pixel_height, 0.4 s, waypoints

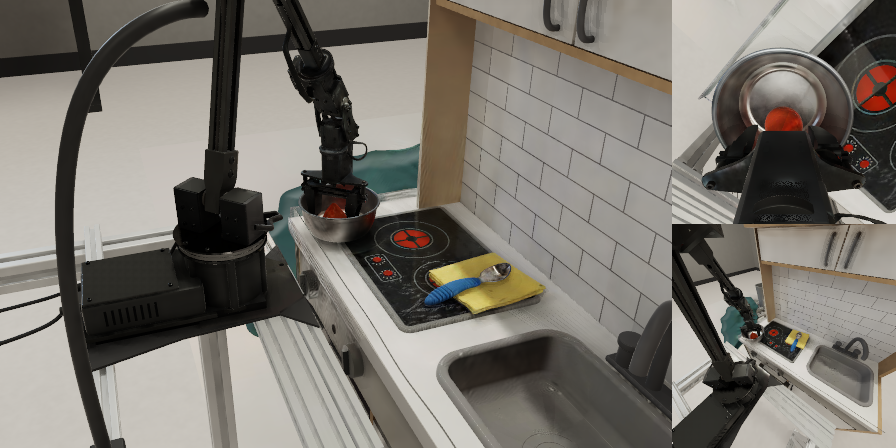R -6 444 853, 1 100 0, 91 -1 -42, 51. Camera 483, 0 48 88, 100 1 0

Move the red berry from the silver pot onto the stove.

R334220025499502501499
